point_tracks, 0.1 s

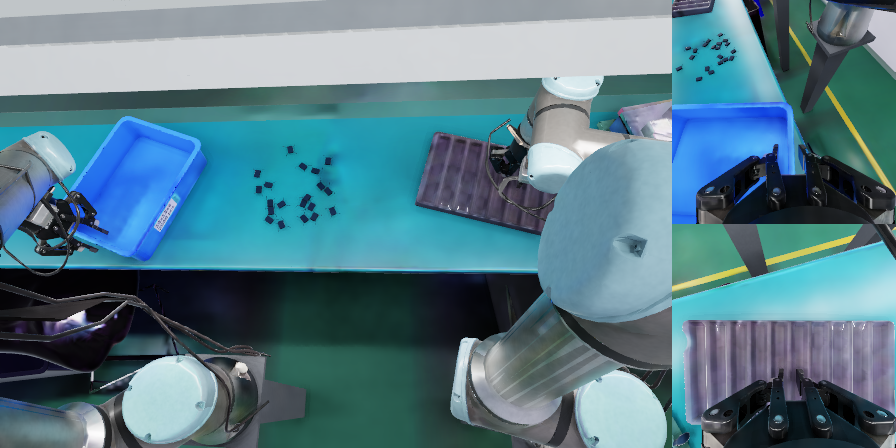R 374 -93 905, 9 38 92, -95 -25 20, 23. L -502 31 900, 42 42 80, -39 89 -26, 36. Camera 867, -9 -39 -92
0: (532.3, 148.6, 0.795)
1: (524.3, 182.0, 0.901)
2: (503.1, 177.3, 0.909)
10: (39.9, 213.9, 0.803)
11: (88.7, 251.1, 0.892)
12: (103.1, 227.0, 0.907)

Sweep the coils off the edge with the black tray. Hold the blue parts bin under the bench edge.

0: (530.0, 151.5, 0.805)
1: (522.3, 184.2, 0.911)
2: (501.5, 179.6, 0.920)
10: (49.9, 218.2, 0.819)
11: (97.1, 254.4, 0.908)
12: (110.9, 230.7, 0.922)
